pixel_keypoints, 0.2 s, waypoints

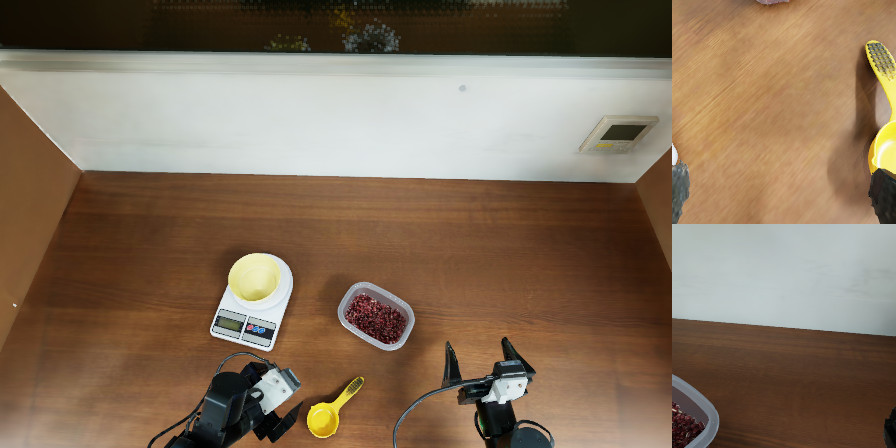R 254 222 723, -8 -83 55, 100 -7 3, 95. L -106 326 799, 51 -9 86, 66 69 -32, 91. Camera 941, 0 -50 -87

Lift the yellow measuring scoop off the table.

L417792491471811478453730490
